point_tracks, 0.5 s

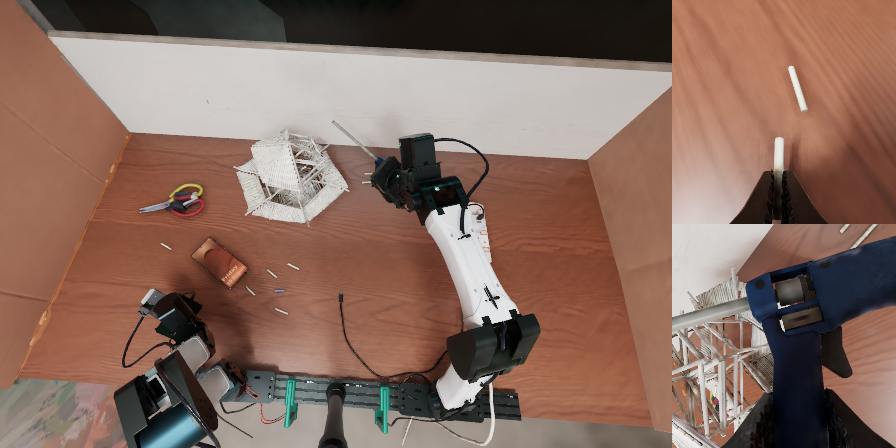R 99 -107 759, -36 -23 90, 64 64 42, 23. L -453 228 861, -68 -14 72, 50 -80 33, 3. Camera 914, 0 -40 -92
0: (405.4, 185.2, 0.650)
1: (372.0, 172.8, 0.749)
2: (382.6, 185.5, 0.768)
10: (184.0, 324.0, 0.776)
11: (171.6, 304.3, 0.865)
12: (165.9, 311.9, 0.858)

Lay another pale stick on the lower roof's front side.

0: (405.5, 185.4, 0.650)
1: (374.9, 176.3, 0.754)
2: (379.8, 182.1, 0.763)
10: (187.9, 313.6, 0.756)
11: (179.0, 289.6, 0.849)
12: (173.1, 295.5, 0.843)
